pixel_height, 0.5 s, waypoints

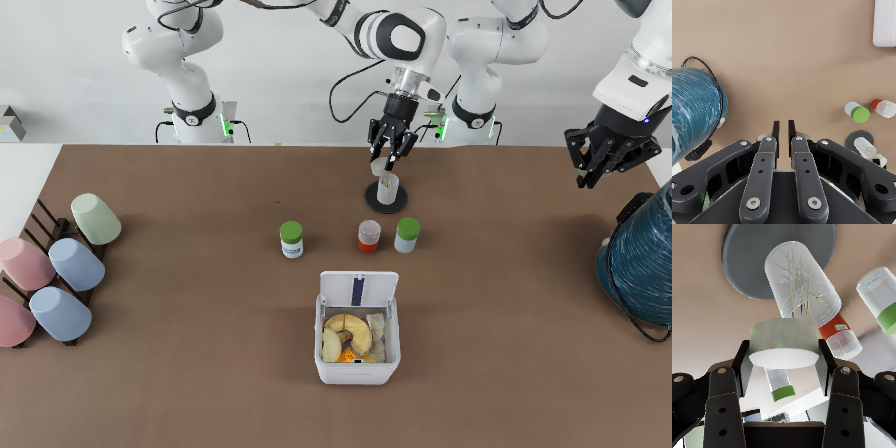R 129 788 765, -29 76 -58, 61 -32 -72, 49. L 406 516 474, 1 100 -3, -99 1 13, 12. Camera 889, 2 81 59, 100 -2 0

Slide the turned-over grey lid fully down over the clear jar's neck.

R382170094494501499459 L587179374500500500501
